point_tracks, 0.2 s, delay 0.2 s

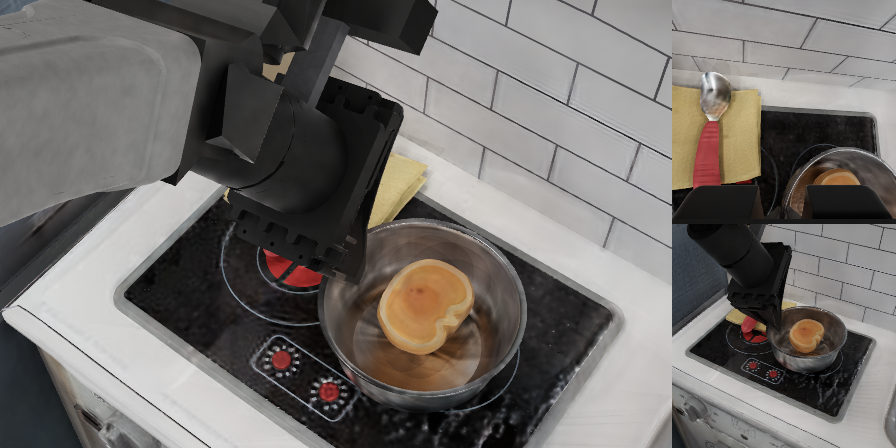R 6 28 647, 47 22 85, 79 33 -52, 5. Camera 596, 0 -58 -82
0: (237.2, 225.6, 0.545)
1: (329.8, 262.2, 0.654)
2: (361.7, 276.5, 0.641)

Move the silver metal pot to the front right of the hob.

0: (239.8, 214.0, 0.540)
1: (336.8, 250.5, 0.648)
2: (363.1, 262.1, 0.638)
